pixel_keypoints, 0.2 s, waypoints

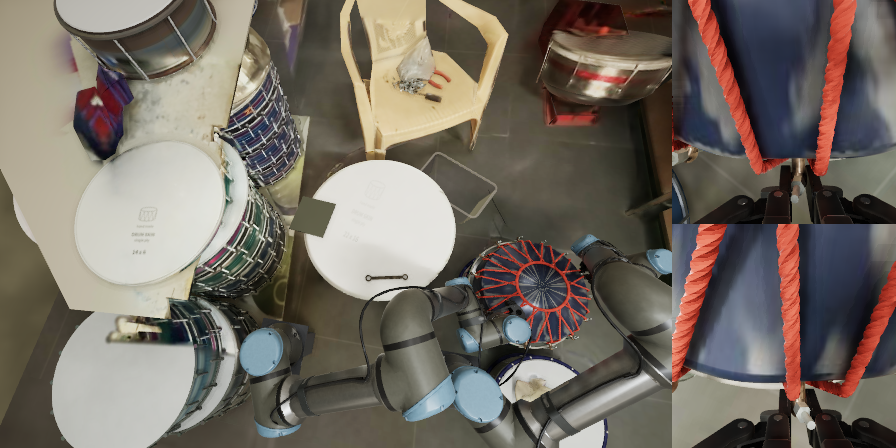R 962 197 1211, -7 28 96, -29 -93 25, 14. L 565 364 1190, 15 19 97, 47 85 -24, 14. Camera 1541, -8 -32 -94

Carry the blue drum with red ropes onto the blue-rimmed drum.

R768569507742578508739571505 L654646506646644507643637504
